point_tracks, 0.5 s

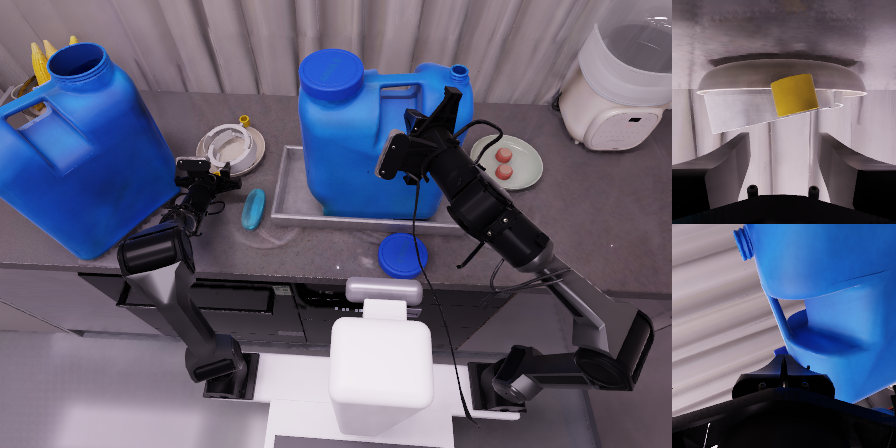R 127 -178 634, -25 -70 67, -25 71 66, 0. L -315 -150 1011, 7 -65 76, -100 -5 5, 51. Camera 857, -1 -52 -85
0: (444.2, 159.1, 0.554)
1: (415.0, 110.9, 0.627)
2: (410.4, 121.7, 0.640)
10: (201.8, 194.1, 0.921)
11: (203.7, 166.7, 1.013)
12: (230.2, 167.9, 1.010)

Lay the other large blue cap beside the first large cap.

0: (438.7, 123.1, 0.571)
1: (398.6, 81.6, 0.638)
2: (389.0, 89.2, 0.640)
10: (193.5, 186.6, 0.859)
11: (204.4, 158.4, 0.950)
12: (217.0, 159.0, 0.949)
